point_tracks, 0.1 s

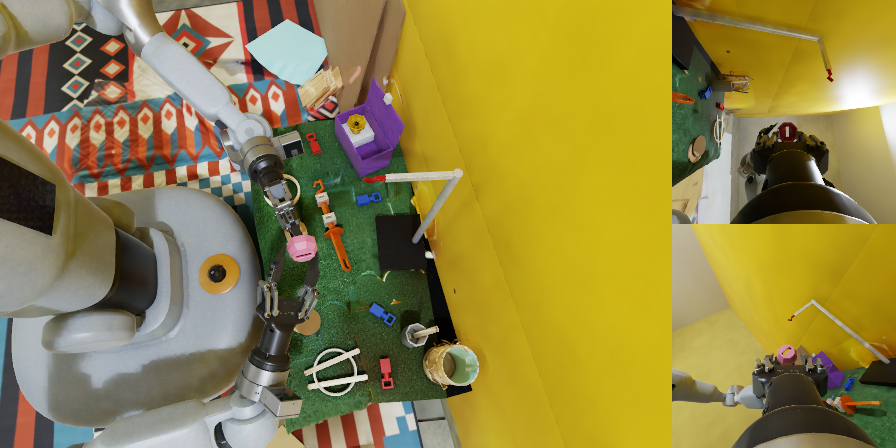R -61 50 640, 28 -96 -2, 76 21 62, 63. L -60 30 647, 41 73 -54, -11 -55 -83, 37. Camera 848, 0 -35 -94
0: (280.5, 322.2, 0.642)
1: (278.9, 249.9, 0.614)
2: (319.5, 257.7, 0.666)
10: (277.4, 193.0, 0.712)
11: (297.2, 232.7, 0.623)
12: (303.5, 250.0, 0.670)

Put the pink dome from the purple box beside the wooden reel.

0: (280.6, 322.0, 0.642)
1: (280.9, 250.0, 0.616)
2: (317.8, 257.1, 0.663)
10: (277.3, 193.0, 0.712)
11: (296.9, 232.2, 0.621)
12: (303.6, 250.6, 0.672)
